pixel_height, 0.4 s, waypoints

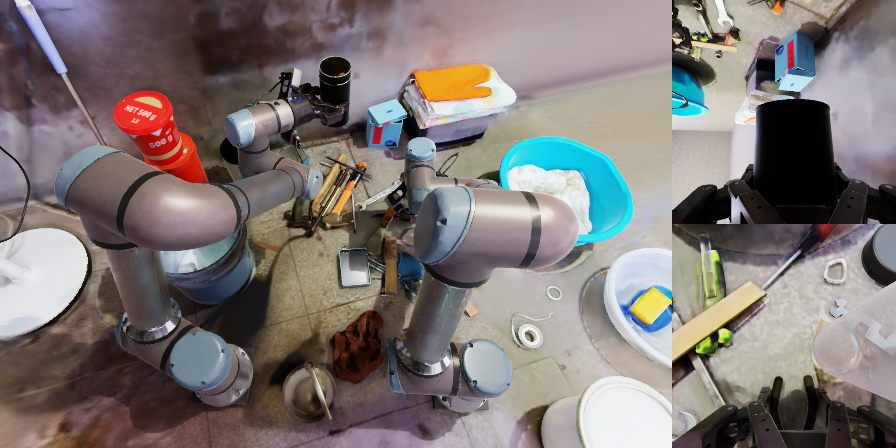R 271 1034 641, 13 99 -2, -7 -1 -100, 53. L 15 699 800, 74 23 64, -65 -1 76, 78. Camera 1061, 2 86 50, 100 -2 0

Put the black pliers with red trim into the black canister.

R418201100496500436460 L337097362500500500459
